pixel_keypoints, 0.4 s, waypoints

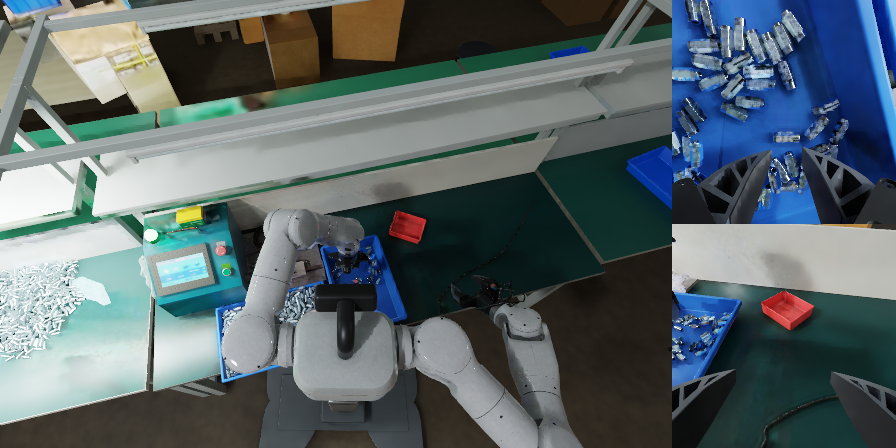R 433 203 1150, -31 -36 88, 93 -33 20, 80. L 46 171 1366, 1 52 85, -100 -7 6, 35. Camera 1314, -1 -52 -85

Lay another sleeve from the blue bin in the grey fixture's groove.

L512537474504557476520559475
